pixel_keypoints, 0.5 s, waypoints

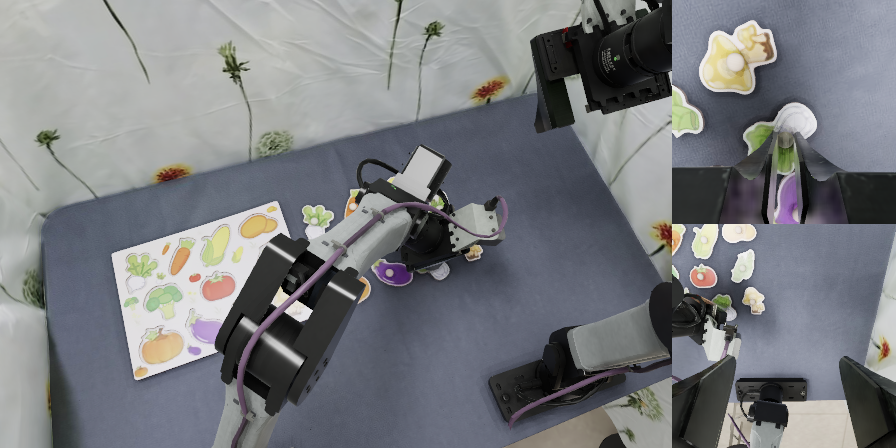R 291 -137 627, -14 -1 99, 95 -28 13, 87. L 164 61 854, 62 35 71, 3 89 -46, 13. Camera 822, 0 -43 -90

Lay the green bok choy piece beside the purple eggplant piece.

R808296500695350500777316500 L559511504598552508597536501
